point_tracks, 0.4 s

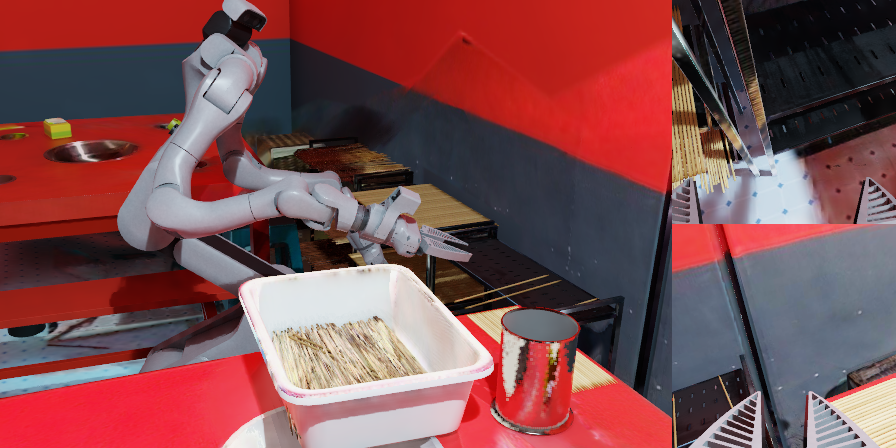R 281 60 1762, 92 29 24, 6 52 -85, 31. L 189 198 2474, 52 79 33, 5 36 -93, 119. Base. Head -29 39. Camera 786, 0 -94 -34
0: (413.7, 235.3, 1.733)
1: (460.1, 244.9, 1.784)
2: (464.6, 257.3, 1.741)
10: (377.5, 257.8, 2.434)
11: (399.5, 297.5, 2.409)
12: (394.1, 278.2, 2.538)
base: (0.000, 0.000, 0.000)
head: (-0.502, 0.675)

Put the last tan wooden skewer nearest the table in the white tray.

0: (439.8, 256.5, 1.793)
1: (472.7, 271.2, 1.870)
2: (482.6, 281.8, 1.825)
10: (377.5, 257.8, 2.434)
11: (399.6, 297.4, 2.409)
12: (394.2, 278.2, 2.538)
